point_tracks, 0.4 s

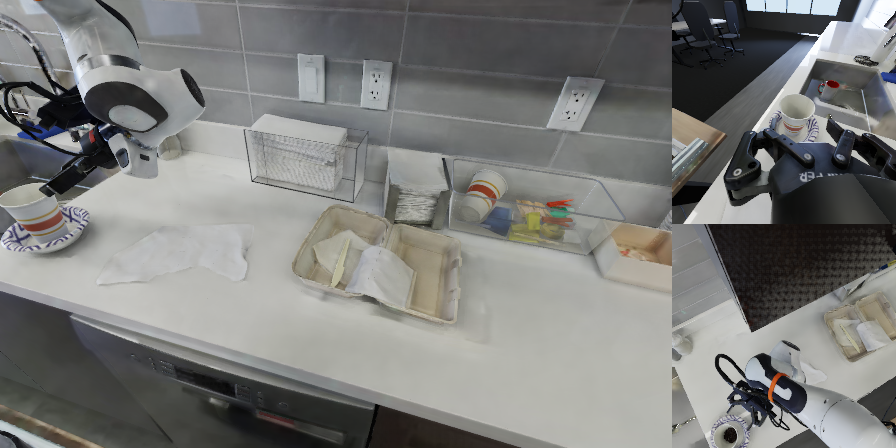R -546 -85 640, -87 44 21, -12 -61 78, 88. Camera 667, 3 -78 -62
0: (101.7, 150.8, 0.615)
1: (41.2, 195.6, 0.598)
2: (71.3, 167.3, 0.682)

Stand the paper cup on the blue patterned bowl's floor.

done
